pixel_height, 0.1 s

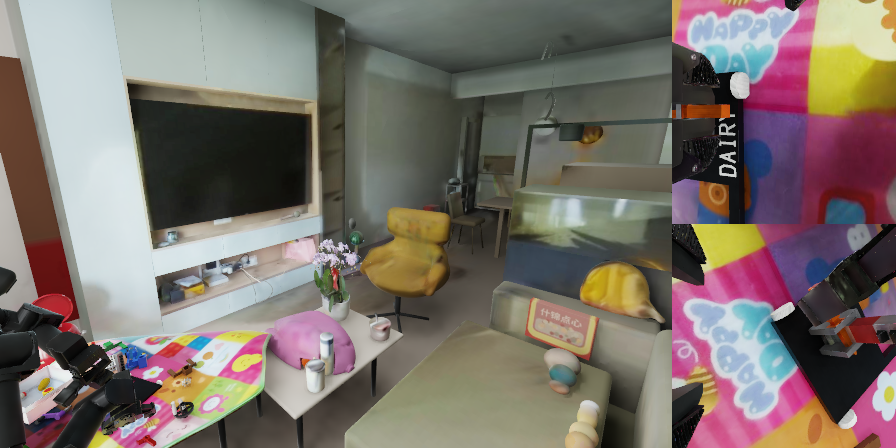R -755 995 932, -34 82 46, 81 1 58, 82. L -850 959 1000, 8 96 25, -95 0 32, 12. Camera 1021, 0 24 97, 100 0 0

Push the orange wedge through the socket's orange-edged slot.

L117401062500500500511
